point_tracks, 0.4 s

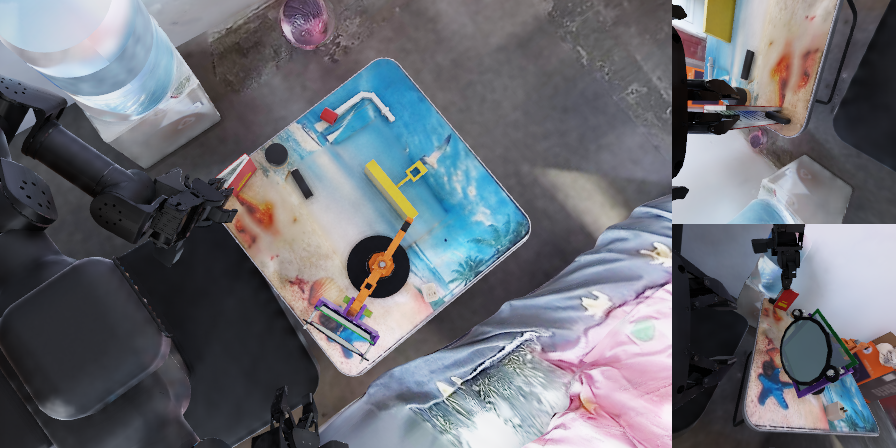R -85 349 1315, -6 -80 60, 72 38 58, 59. L -242 -76 1395, 32 -32 89, -81 -58 8, 19. Camera 1497, 0 -12 -99
0: (295.8, 454.2, 1.244)
1: (279.7, 390.3, 1.293)
2: (309.0, 399.0, 1.338)
10: (196.0, 205.6, 1.288)
11: (217.2, 184.0, 1.396)
12: (231.5, 194.3, 1.393)

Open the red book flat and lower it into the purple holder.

0: (295.8, 454.2, 1.244)
1: (279.5, 390.2, 1.292)
2: (309.2, 398.9, 1.338)
10: (198.7, 203.3, 1.297)
11: (220.1, 182.2, 1.406)
12: (233.4, 191.8, 1.403)
